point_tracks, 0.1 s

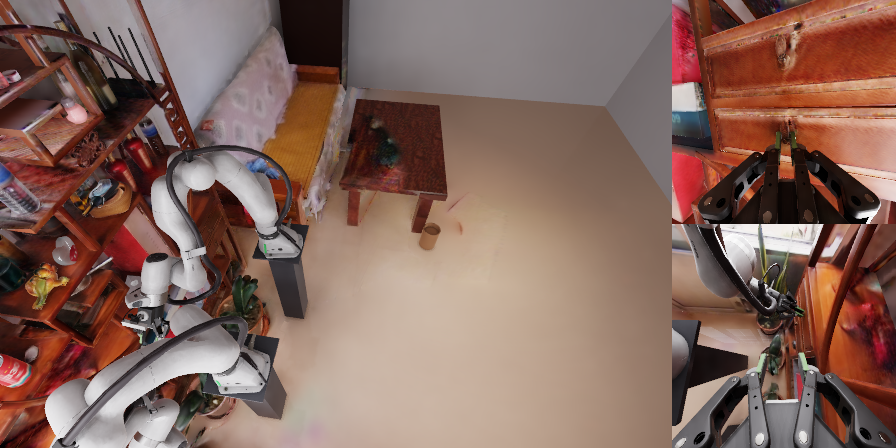R -701 442 1225, -20 95 22, -98 -20 -1, 54. L -841 728 1277, -88 -18 44, -44 69 -58, 17. Camera 1499, 0 -63 -78
0: (152.5, 312.8, 1.198)
1: (159.9, 343.1, 1.225)
2: (140.6, 339.3, 1.224)
10: (140.8, 422.7, 1.224)
11: (118.3, 413.8, 1.266)
12: (126.1, 404.1, 1.288)

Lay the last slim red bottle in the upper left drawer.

0: (152.6, 312.8, 1.198)
1: (159.9, 343.1, 1.225)
2: (140.6, 339.3, 1.224)
10: (139.7, 422.4, 1.223)
11: (115.5, 415.9, 1.262)
12: (127.5, 400.9, 1.295)
